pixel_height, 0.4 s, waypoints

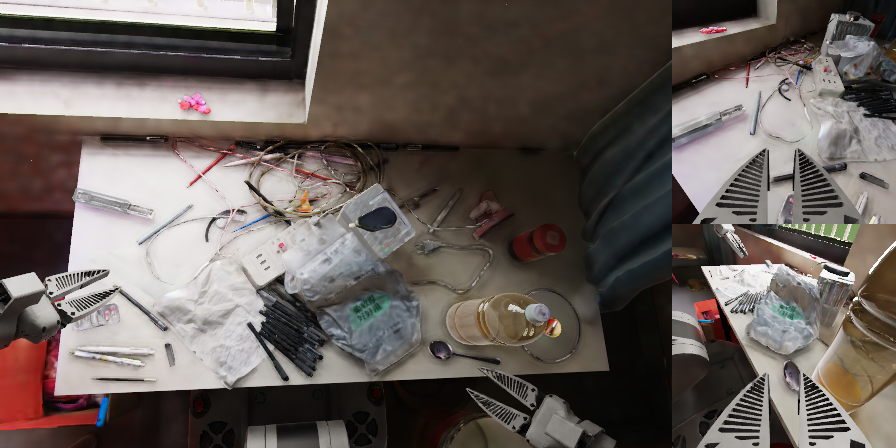R 426 916 -80, -63 61 48, 51 -14 85, 39. L -303 936 107, 60 69 41, 64 -10 -76, 33. Camera 1020, 14 96 25, 99 -15 0

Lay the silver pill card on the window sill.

R480383104500500500501 L087317052496545527500
